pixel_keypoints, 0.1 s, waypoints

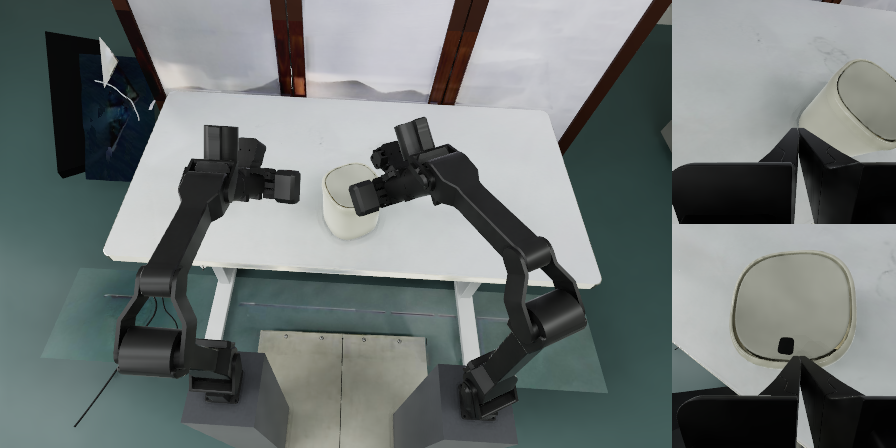R 85 -64 866, -42 7 90, 85 -30 42, 0. L -126 -89 861, 42 -15 90, 91 14 -40, 0. Camera 864, 2 -54 -84

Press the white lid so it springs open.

R570447491533462492541457492 L400443492438435496432435492
